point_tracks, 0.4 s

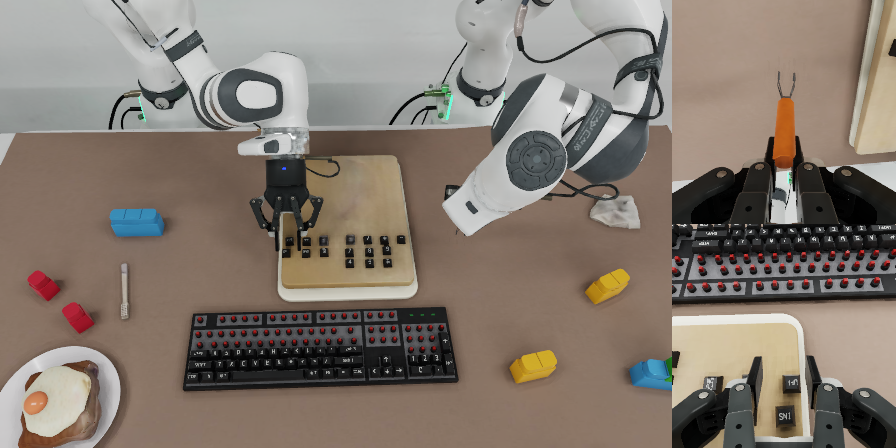R -90 39 967, 2 99 14, -100 2 -1, 38. L 255 -38 943, 5 11 99, -99 -13 7, 13. Camera 876, 2 -59 -81
0: (286.4, 181.4, 0.950)
1: (303.7, 244.3, 0.967)
2: (273.2, 244.9, 0.966)
10: (489.7, 192.8, 0.824)
11: (464.6, 202.5, 0.944)
12: (482.8, 204.8, 0.942)

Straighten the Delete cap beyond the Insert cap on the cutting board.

0: (282.0, 181.4, 0.953)
1: (298.9, 244.4, 0.968)
2: (268.3, 244.9, 0.966)
10: (489.6, 192.7, 0.824)
11: (468.2, 202.9, 0.943)
12: (479.1, 204.4, 0.942)
